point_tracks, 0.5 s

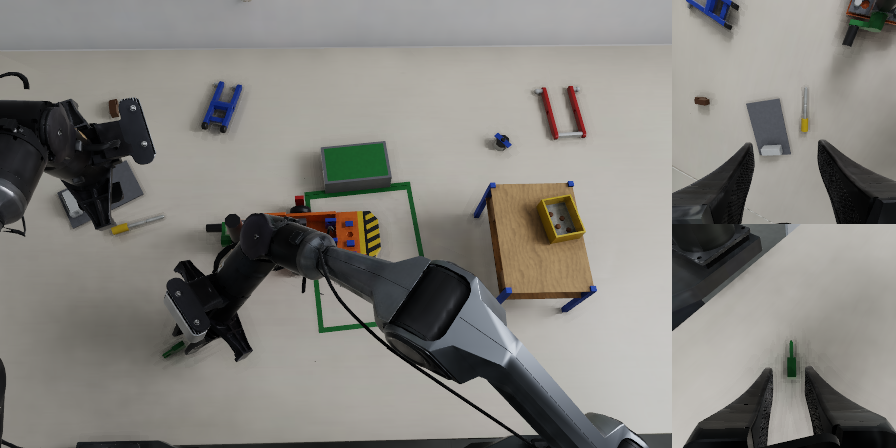R -217 167 826, -60 67 44, -60 -74 31, 27. L -308 -65 762, -5 11 99, 33 94 -9, 54. Camera 850, 0 -41 -91
0: (230.1, 287.0, 0.773)
1: (196.1, 351.2, 0.819)
2: (179.2, 325.5, 0.833)
10: (70.1, 155.2, 0.643)
11: (115.4, 201.3, 0.759)
12: (99.3, 150.5, 0.766)

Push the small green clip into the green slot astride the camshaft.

0: (224.9, 291.3, 0.780)
1: (189.6, 352.5, 0.826)
2: (175.4, 329.2, 0.840)
10: (70.2, 155.2, 0.644)
11: (115.4, 201.3, 0.759)
12: (99.4, 150.6, 0.766)
